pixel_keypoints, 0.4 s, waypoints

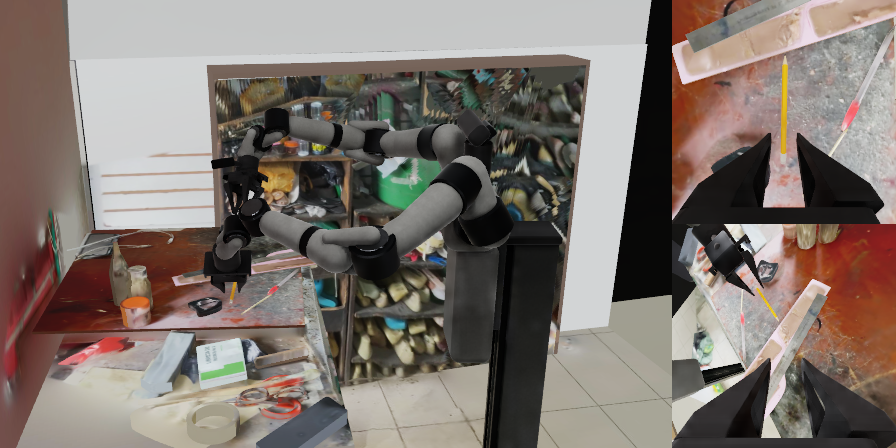R -237 -37 1855, -10 95 -29, -83 8 55, 36. L -236 144 1684, -1 68 73, 100 -3 5, 31. Base. Camera 740, 0 -94 -34

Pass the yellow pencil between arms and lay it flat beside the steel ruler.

R412411500413476501398479499 L393553503410603504385603505 B500500500
